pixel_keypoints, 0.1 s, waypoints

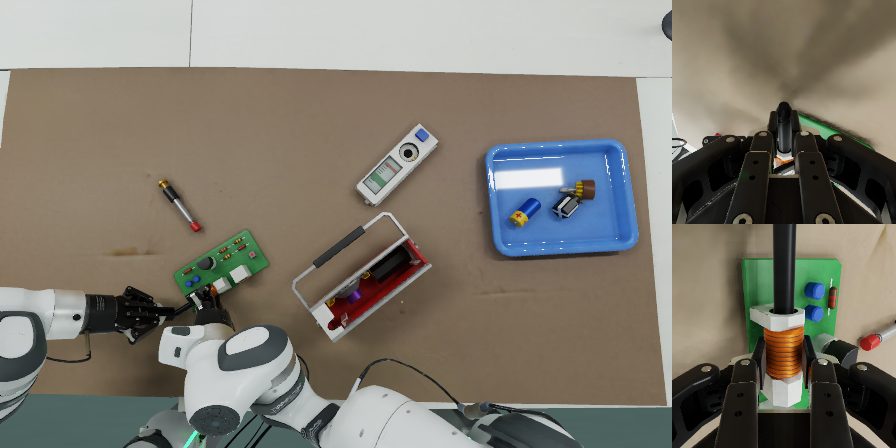R -282 157 818, -32 -37 87, -43 -76 -48, 29. L -372 199 804, 66 18 73, -46 -67 58, 13. Camera 867, 0 -11 -99

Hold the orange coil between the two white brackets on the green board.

R377652498378608490372599507 L283626501341622497343633506
